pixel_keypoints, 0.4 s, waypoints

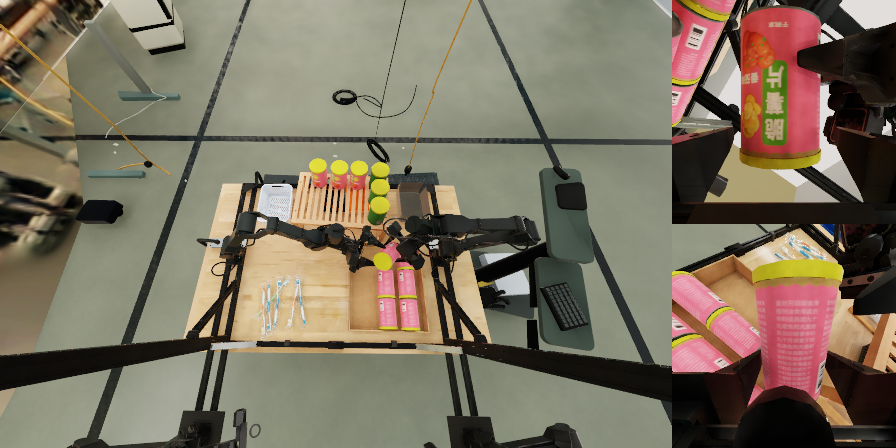R 211 110 874, -62 48 62, -57 -82 6, 68. L 159 117 839, 95 31 -7, 24 -84 -49, 79. Camera 1014, -1 -41 -91

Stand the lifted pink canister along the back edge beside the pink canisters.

R580522500560555501549531500 L517535498553532495543567501
